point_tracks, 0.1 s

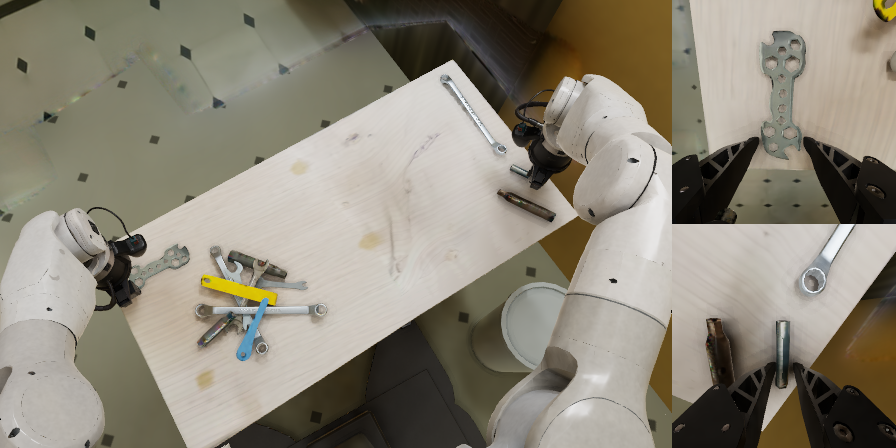R 420 -98 1044, 6 35 94, 48 -83 28, 23. L -403 107 974, 2 32 95, 52 81 -28, 56. Camera 972, 0 -33 -95
0: (558.1, 149.0, 0.932)
1: (533.6, 185.4, 1.038)
2: (541.1, 168.7, 1.050)
10: (99.5, 264.5, 0.860)
11: (136.4, 295.7, 0.963)
12: (120.7, 263.1, 0.985)

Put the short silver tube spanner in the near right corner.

0: (558.9, 148.1, 0.929)
1: (533.9, 186.2, 1.034)
2: (542.4, 167.4, 1.048)
10: (99.6, 264.4, 0.860)
11: (137.2, 297.1, 0.962)
12: (120.2, 261.8, 0.985)
